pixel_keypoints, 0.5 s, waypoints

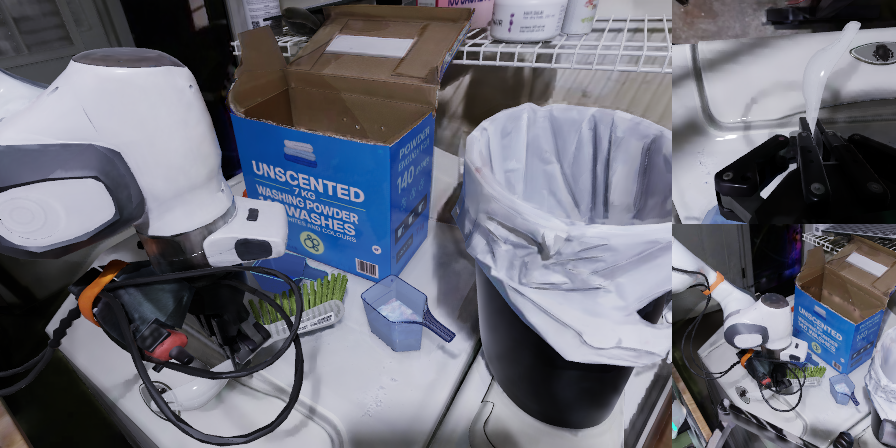R -119 164 468, 8 83 56, -77 -30 56, 10. Camera 443, -8 -82 -57

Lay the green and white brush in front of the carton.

R399603565424711563414698551
